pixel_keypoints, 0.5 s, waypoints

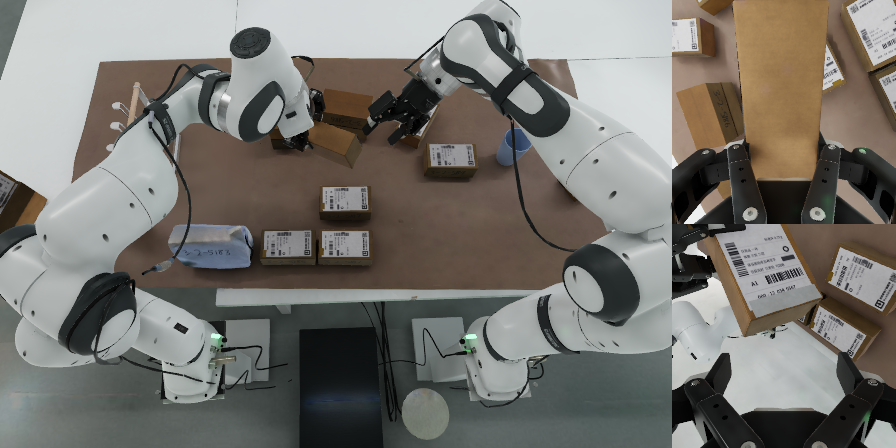R 91 -191 942, -63 57 53, 69 10 71, 88. L -52 -211 1001, 24 24 94, -45 89 -11, 55. Camera 1135, -1 -37 -93

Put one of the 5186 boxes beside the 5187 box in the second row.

R565331481511383465537394480 L461354465477393474488377461
